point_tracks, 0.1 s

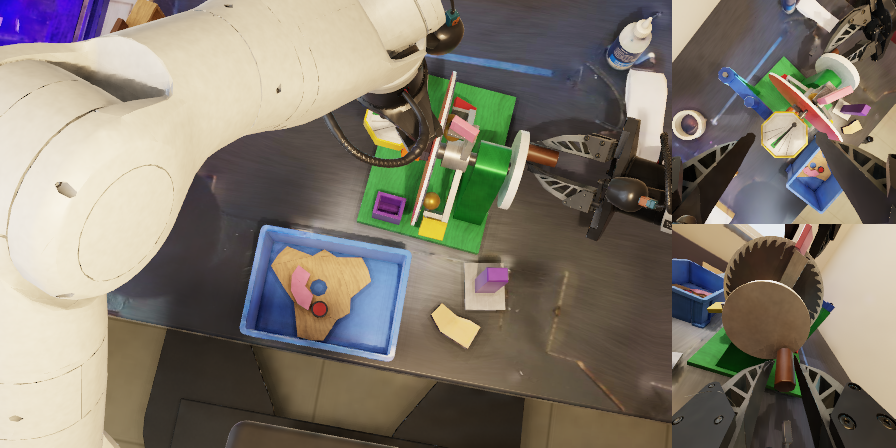R 246 -84 1004, -85 -34 41, 23 -93 -29, 30. L 67 -131 892, 15 14 98, 50 84 -20, 81. Camera 1068, 0 -23 -97
0: (633.9, 186.9, 0.955)
1: (530.3, 175.3, 1.012)
2: (542.6, 136.1, 0.997)
10: (387.7, 68.2, 0.775)
11: (421.8, 142.4, 0.882)
12: (374.5, 67.0, 0.902)

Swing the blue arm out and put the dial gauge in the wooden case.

0: (633.9, 186.7, 0.955)
1: (530.4, 174.9, 1.012)
2: (542.5, 136.2, 0.997)
10: (386.6, 73.8, 0.787)
11: (421.0, 147.4, 0.893)
12: (373.3, 72.2, 0.914)
